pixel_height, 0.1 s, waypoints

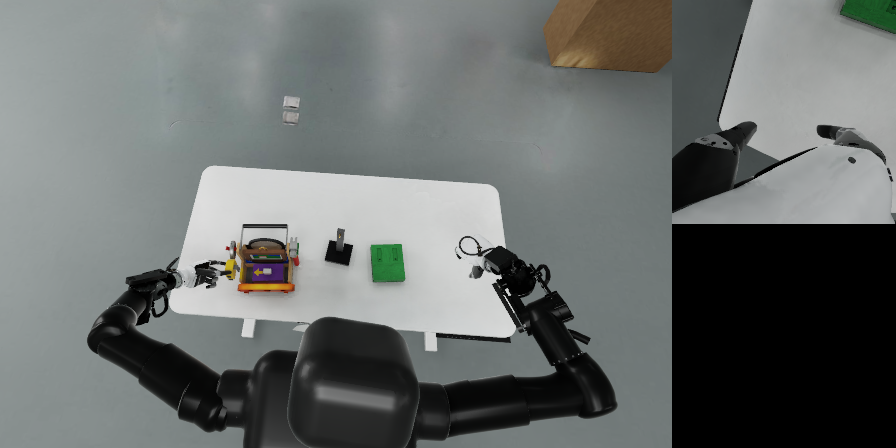R 396 1003 312, 6 99 -16, -34 17 93, 51, tips -18 108 204, -17 181 218, -32 110 174, -53 115 167, -72 125 156. L -334 1122 338, 96 17 23, -27 78 57, 61, tips 29 102 189, 31 195 198, 39 126 148, 60 131 142, 82 134 135. Camera 1247, 1 91 41, 100 -1 0

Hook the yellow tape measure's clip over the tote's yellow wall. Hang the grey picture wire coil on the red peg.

R466267244500500500497t500499500r500500500 L229272095504497497456t500500500i500500500m500500500r500500500
